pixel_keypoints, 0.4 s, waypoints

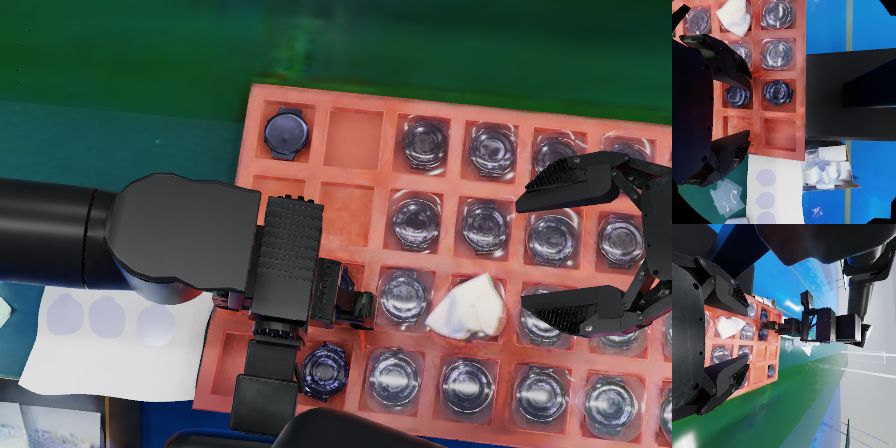R 155 26 783, -86 14 49, -2 -97 24, 73. L -37 87 919, 1 23 97, -99 -14 4, 77. Camera 906, 0 -22 -98

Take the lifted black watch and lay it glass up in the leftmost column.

R823518500683622501676471499 L456584489417604490508623491
